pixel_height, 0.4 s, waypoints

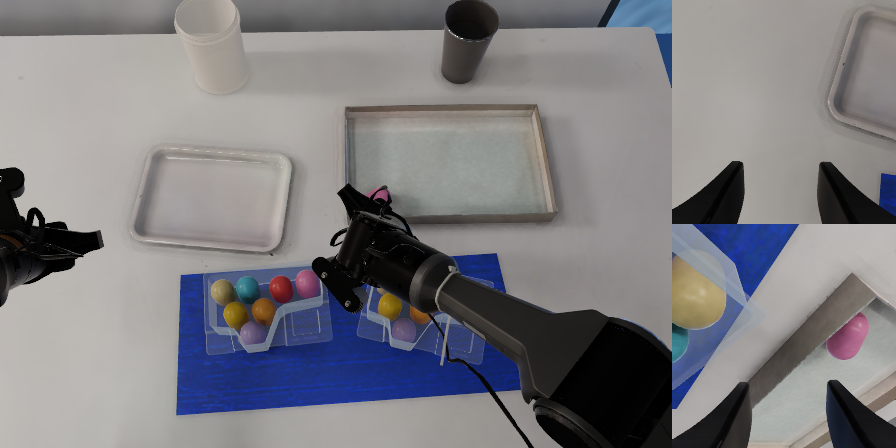R 67 756 336, 18 87 46, -64 -25 73, 39. L -360 668 285, -14 85 51, 98 4 22, 40. Camera 855, -1 91 42, 100 1 0

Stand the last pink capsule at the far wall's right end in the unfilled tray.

R386185079457521551499 L046245187500500500499
